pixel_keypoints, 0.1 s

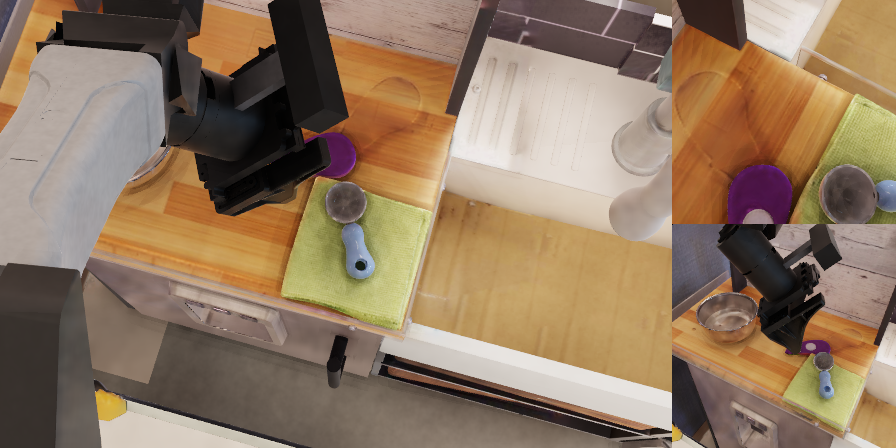R -49 -45 760, 62 13 78, 22 92 -32, 49. Camera 769, 0 -25 -97

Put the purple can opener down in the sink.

R333378510427343511452462515
